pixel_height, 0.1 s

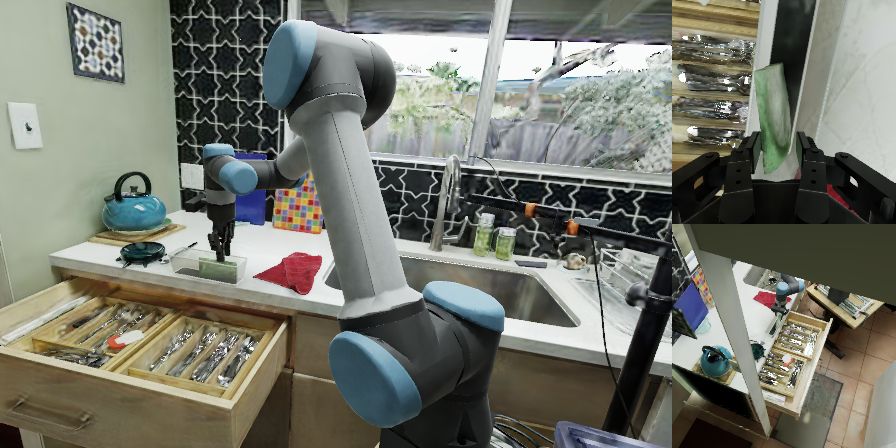R -296 369 914, 0 100 9, 9 -9 99, 34. Camera 703, 2 27 96, 100 -7 0

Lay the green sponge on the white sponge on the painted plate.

R225257320499500500501
